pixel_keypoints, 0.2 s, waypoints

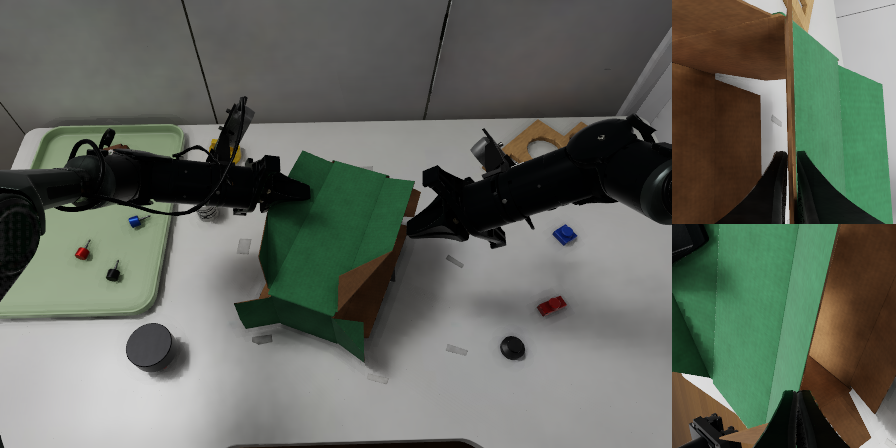R 102 3 614, -75 28 60, 65 46 60, 0. L -48 -46 693, 90 5 42, 42 -32 -85, 3. Camera 698, 0 -53 -85

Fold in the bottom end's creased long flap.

R653433520560471513570484517 L383440501469449503465456497
